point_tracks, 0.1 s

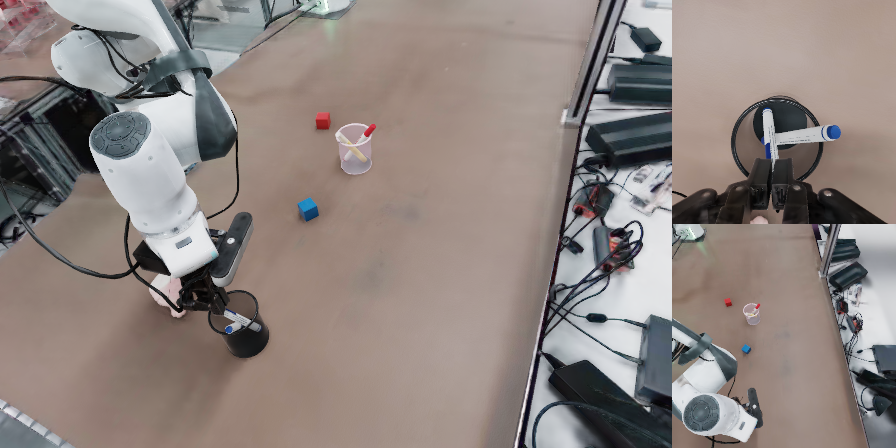R -203 137 767, 12 67 73, -19 74 -64, 0. Camera 751, -11 -66 -74
0: (195.0, 260.6, 0.679)
1: (221.4, 297.5, 0.773)
2: (217.2, 307.6, 0.760)

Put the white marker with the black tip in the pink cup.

0: (194.7, 259.5, 0.679)
1: (221.0, 296.8, 0.774)
2: (216.8, 306.6, 0.761)
